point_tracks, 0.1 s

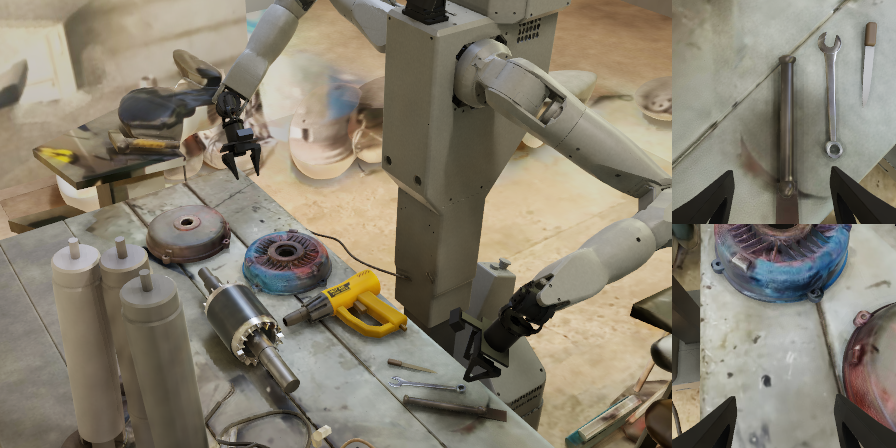R -252 -143 2245, 29 95 -14, -91 23 -35, 59. L 273 292 1621, -49 66 56, 18 -55 81, 60. Camera 1295, 0 -83 -56
0: (235.7, 134.3, 2.261)
1: (260.3, 170.9, 2.259)
2: (234.0, 176.6, 2.231)
10: (504.8, 331.9, 1.553)
11: (470.0, 353.0, 1.653)
12: (468.2, 380.3, 1.589)

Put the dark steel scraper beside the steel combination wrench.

done
